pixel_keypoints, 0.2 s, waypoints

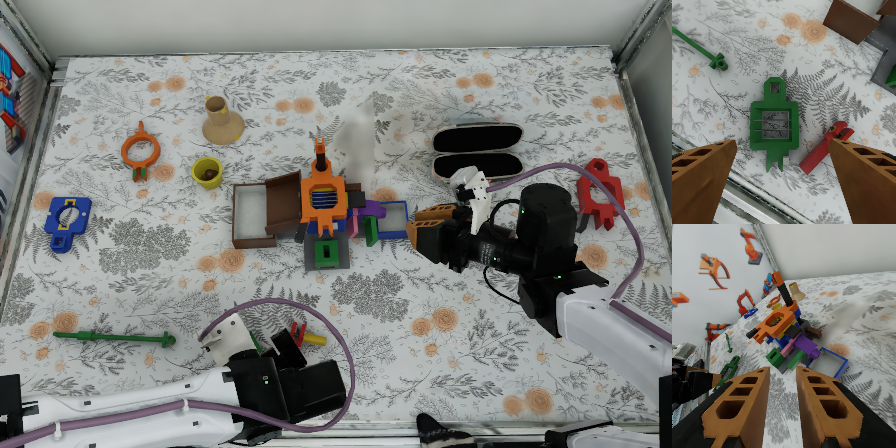R 119 0 770, -83 -26 49, 55 -46 69, 24. L -127 205 773, -23 -5 97, 84 -52 17, 90. Camera 845, -1 -42 -91

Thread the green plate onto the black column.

R662536500 L416757499441682502373746494
